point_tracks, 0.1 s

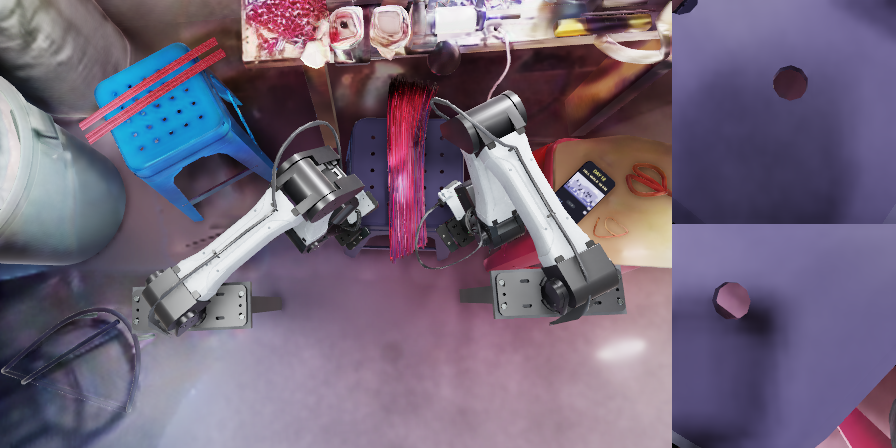R 300 -7 1138, -6 -6 100, 80 -59 1, 98. L 49 -17 1170, 50 -13 86, 58 78 -22, 85. Camera 823, -7 -16 -99
0: (478.2, 224.2, 1.018)
1: (440.6, 235.6, 1.137)
2: (479.9, 206.5, 1.138)
10: (331.3, 223.5, 1.067)
11: (368.4, 233.8, 1.158)
12: (343.4, 200.9, 1.181)

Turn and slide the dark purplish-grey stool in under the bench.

0: (474.7, 216.4, 1.016)
1: (435.1, 224.1, 1.134)
2: (474.6, 194.7, 1.133)
10: (335.1, 217.1, 1.057)
11: (373.8, 223.0, 1.147)
12: (347.2, 191.3, 1.166)
